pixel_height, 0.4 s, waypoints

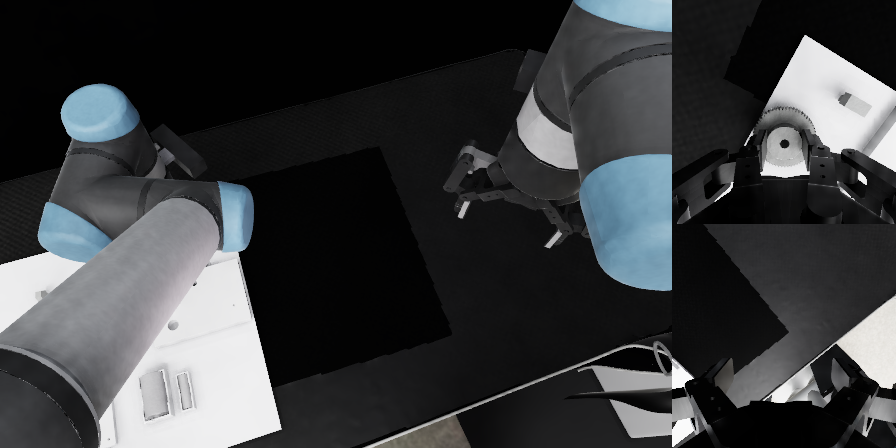R 180 473 235, 1 100 -3, 93 -1 -38, 85. L -272 737 362, 0 100 -1, 73 0 -68, 31. Camera 775, 0 90 44, 100 0 0

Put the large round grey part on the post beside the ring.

R506223301 L133224096500500500469
